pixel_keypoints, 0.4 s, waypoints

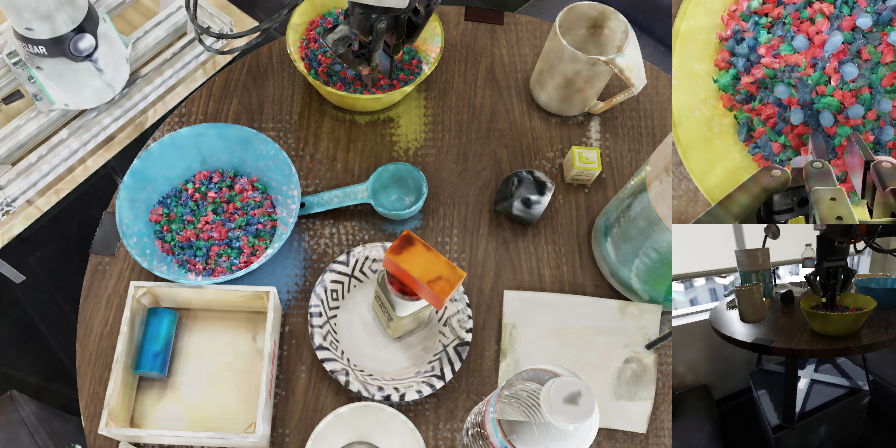R 46 -173 670, 0 44 90, 84 -49 24, 18. Camera 567, 0 -45 -89

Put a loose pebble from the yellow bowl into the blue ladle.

R543148501520286499552262501
